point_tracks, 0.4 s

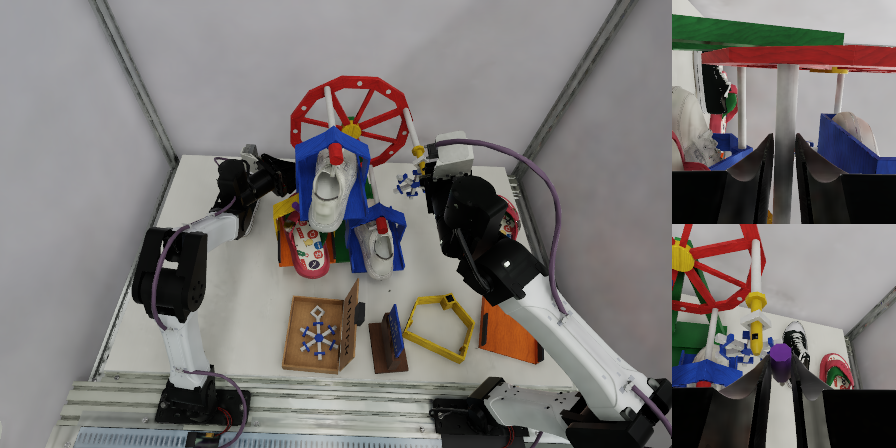R 199 -93 698, 2 -77 63, 96 -16 -23, 14. L -77 -137 930, 74 -54 40, -1 -60 -80, 15. Camera 931, 3 -57 -82
0: (453.9, 223.8, 0.622)
1: (432.9, 175.9, 0.702)
2: (451.8, 172.4, 0.694)
10: (265.9, 193.7, 0.882)
11: (304.4, 164.0, 0.917)
12: (305.5, 174.0, 0.944)

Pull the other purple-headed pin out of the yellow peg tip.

0: (475.5, 243.6, 0.586)
1: (460.2, 198.8, 0.679)
2: (471.7, 198.8, 0.675)
10: (264.9, 191.6, 0.875)
11: (303.7, 163.2, 0.913)
12: (304.4, 168.9, 0.929)
